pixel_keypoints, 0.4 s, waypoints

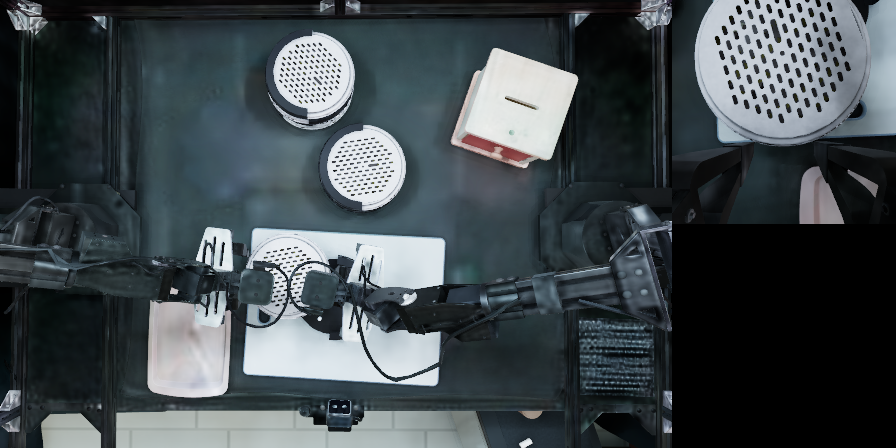R 0 98 799, -47 -8 88, -20 98 -2, 6. L -163 84 802, 35 7 94, -11 99 -3, 50. Camera 867, -1 -3 -100

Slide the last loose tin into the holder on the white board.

R543626504504593501502611501 L382606498424626495428571494
